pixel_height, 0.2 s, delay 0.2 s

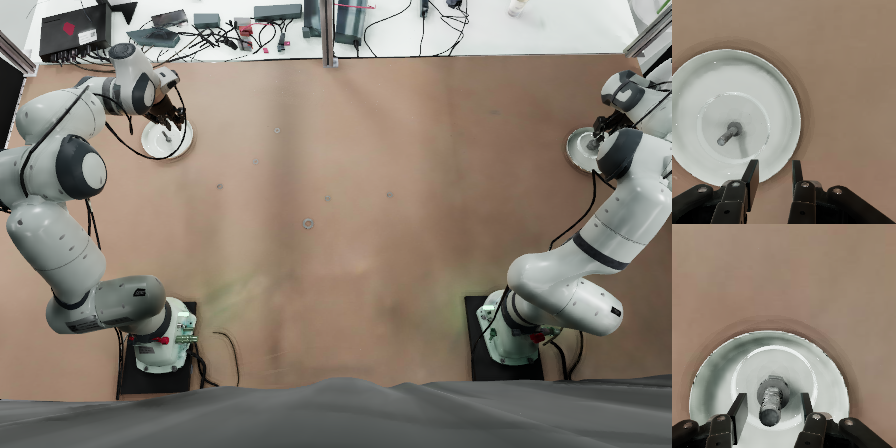R 917 1231 752, 2 100 1, 100 -2 2, 48. L -554 1191 761, 1 100 -1, 100 0 1, 31. Camera 1309, 0 95 33, 100 1 0

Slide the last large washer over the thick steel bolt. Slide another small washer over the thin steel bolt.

R604129135499500501499 L180129116501497501500
